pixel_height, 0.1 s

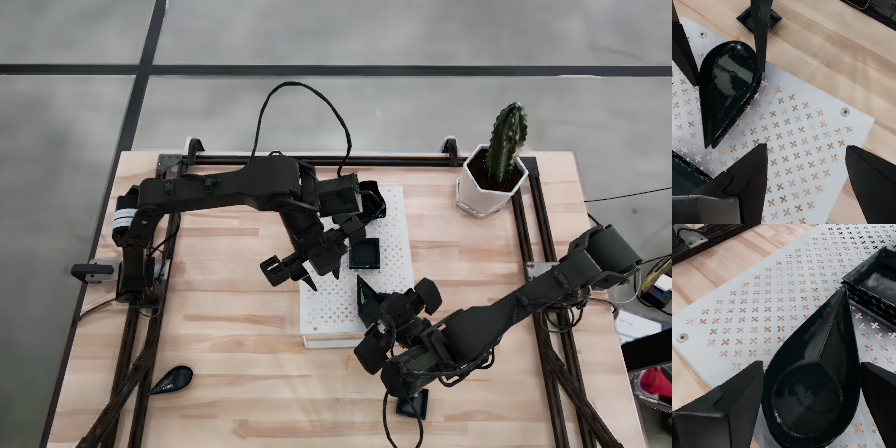R 69 846 229, -58 57 58, 71 1 70, 50. L -23 789 264, 25 87 -44, -84 -3 -54, 38. Camera 1040, 0 90 43, 100 0 0

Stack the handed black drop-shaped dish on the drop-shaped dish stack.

R373309185500501500490 L317284244500506501500
